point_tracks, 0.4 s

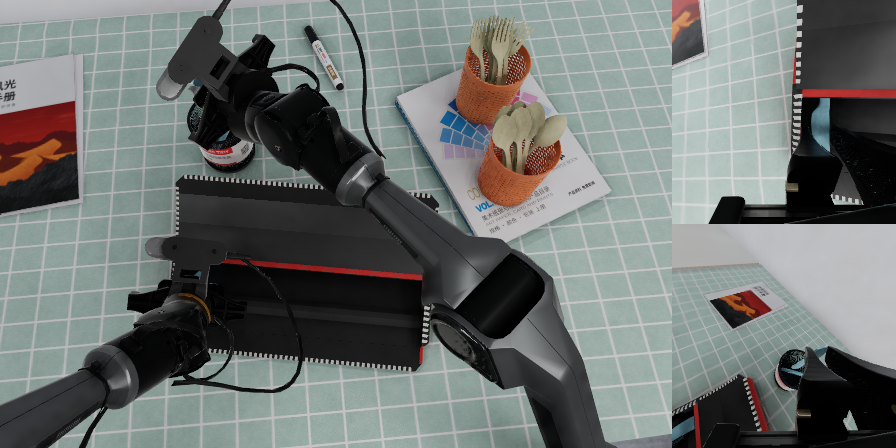R -162 -172 698, -61 -29 74, 52 -85 9, 17. L -197 95 786, -15 -10 98, 98 12 16, 32. Camera 785, -1 -38 -92
0: (253.4, 96.6, 0.609)
1: (196.3, 96.9, 0.696)
2: (212.7, 71.8, 0.700)
10: (184.4, 315.0, 0.668)
11: (213.1, 294.5, 0.790)
12: (175.1, 290.9, 0.782)

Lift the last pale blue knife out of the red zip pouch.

0: (250.8, 109.0, 0.644)
1: (196.6, 115.9, 0.734)
2: (216.4, 80.5, 0.737)
10: (188.2, 307.8, 0.678)
11: (218.5, 287.2, 0.799)
12: (181.4, 283.5, 0.793)
